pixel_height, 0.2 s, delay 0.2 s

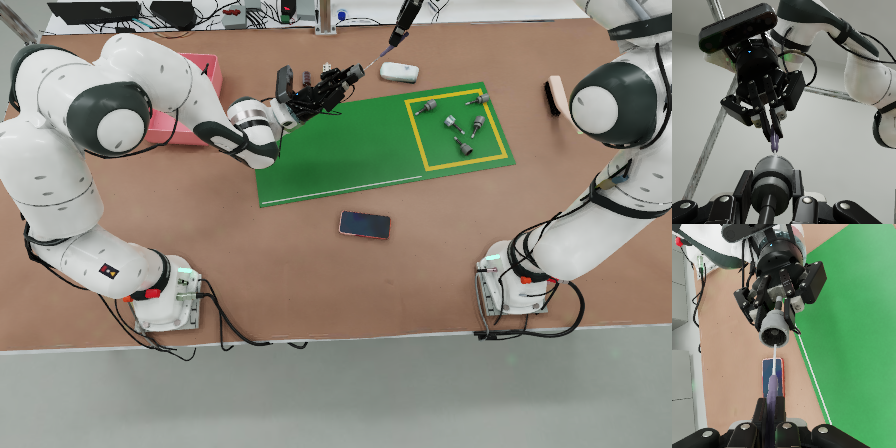R 140 578 633, -38 80 -46, 13 54 83, 10. L 46 653 600, 82 -54 17, 4 -25 -97, 32. Camera 1018, 1 95 31, 100 -1 0

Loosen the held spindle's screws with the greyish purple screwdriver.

R391041442495503502490 L352075366500500500468
